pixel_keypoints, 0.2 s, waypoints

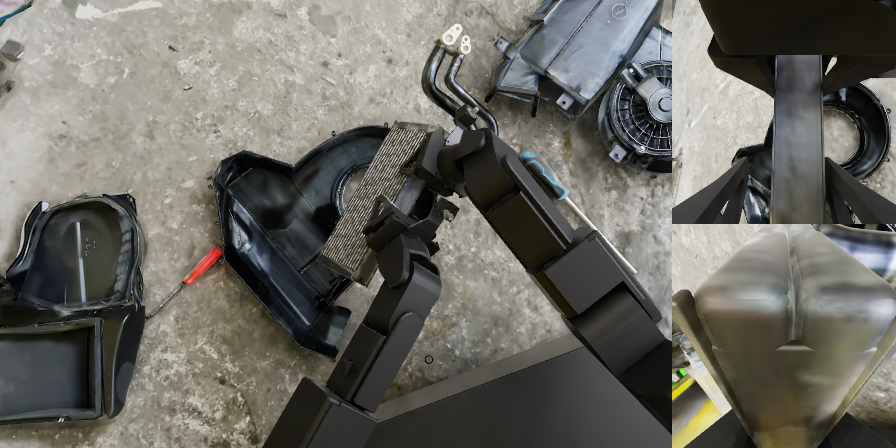R 125 -83 1242, -58 11 81, 75 47 47, 31. L 92 -24 1219, -11 -65 75, 74 45 50, 56. Camera 1465, 0 -12 -99

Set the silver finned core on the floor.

R623393483566408488574417477 L570568513581517521531468506
